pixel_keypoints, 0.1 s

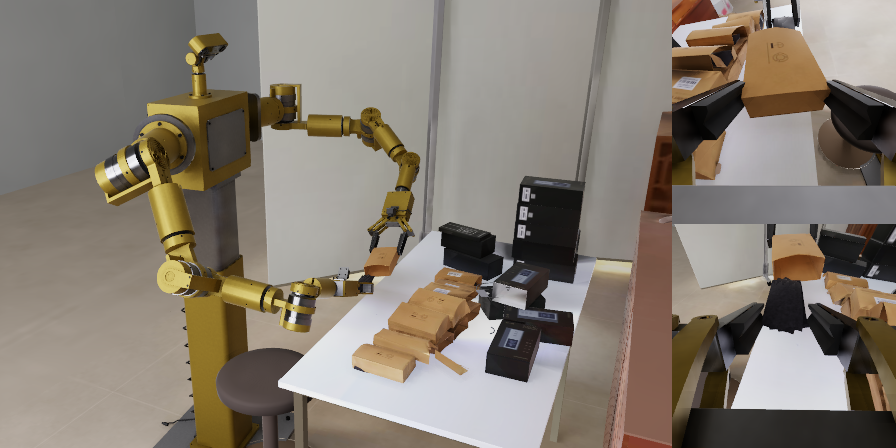R 68 176 1796, 37 8 92, 93 0 -37, 46. L 151 87 1973, -27 80 -53, -89 0 45, 76. Camera 879, 0 -94 -34

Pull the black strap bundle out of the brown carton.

R502605496512604494531607493 L557507501536553496564554502
